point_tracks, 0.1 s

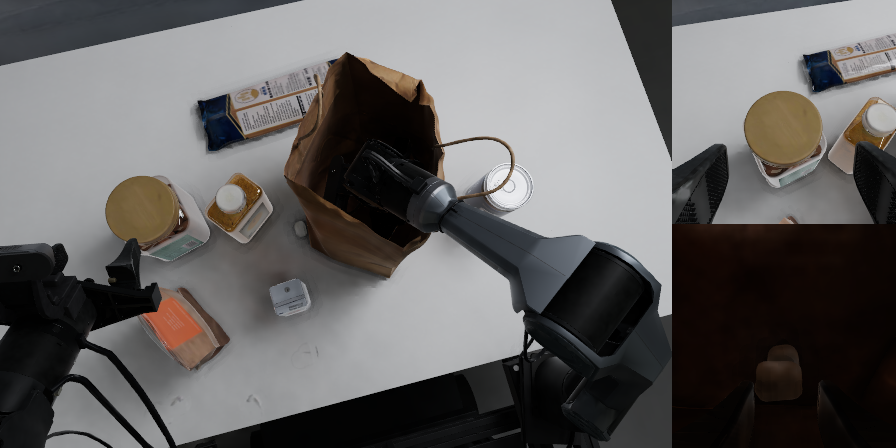R 96 -39 761, 23 9 97, 22 -97 4, 34. L -251 32 492, -6 -56 82, 100 -5 3, 69. Camera 791, 2 -17 -99
0: (386.2, 187.5, 0.645)
1: (392.4, 215.9, 0.760)
2: (399.6, 183.4, 0.762)
10: (42.1, 344.0, 0.393)
11: (138.0, 252.5, 0.494)
12: (50.8, 257.4, 0.491)

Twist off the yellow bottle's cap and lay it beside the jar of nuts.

0: (386.3, 186.6, 0.641)
1: (392.9, 215.3, 0.756)
2: (400.6, 182.5, 0.758)
10: (42.2, 344.2, 0.393)
11: (138.4, 252.5, 0.494)
12: (50.6, 257.5, 0.491)
